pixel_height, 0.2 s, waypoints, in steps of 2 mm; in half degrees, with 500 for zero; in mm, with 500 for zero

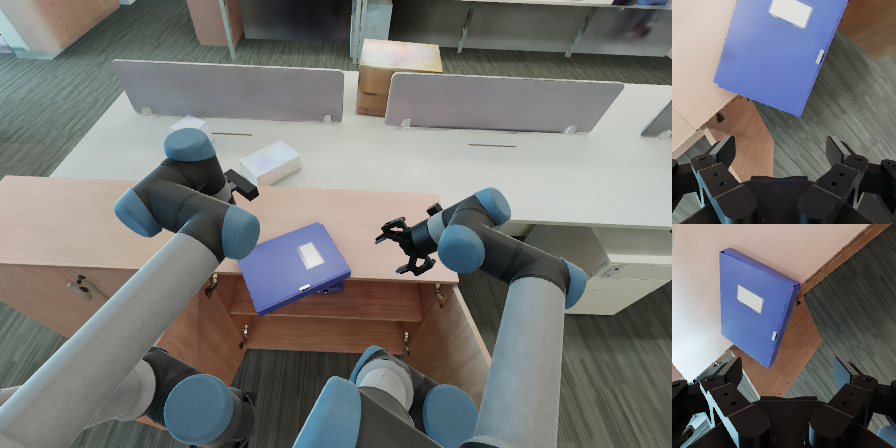R 154 681 445, -57 81 12, 60 51 -61, 85. L -228 638 450, 6 100 0, 74 -5 -67, 85. Camera 1757, 2 78 63, 100 -3 0

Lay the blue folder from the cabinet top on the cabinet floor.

R361261522510499544500 L238242556499498498500
